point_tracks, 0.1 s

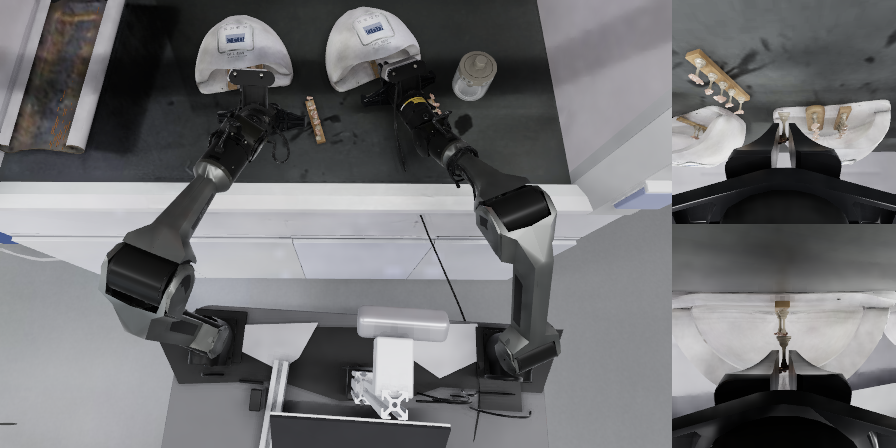R 106 -339 944, -36 -77 52, -93 35 -12, 7. L -134 -224 867, 5 -41 91, -100 -6 3, 9. Camera 852, 0 -31 -95
0: (408.9, 103.6, 0.881)
1: (390.0, 67.4, 0.945)
2: (378.6, 71.3, 0.942)
10: (256.4, 124.4, 0.758)
11: (262.3, 112.4, 0.868)
12: (276.5, 113.2, 0.867)

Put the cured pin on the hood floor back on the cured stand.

0: (405.3, 99.4, 0.893)
1: (385.6, 65.1, 0.959)
2: (376.6, 68.1, 0.957)
10: (256.4, 124.4, 0.758)
11: (262.6, 112.4, 0.868)
12: (276.2, 113.1, 0.867)
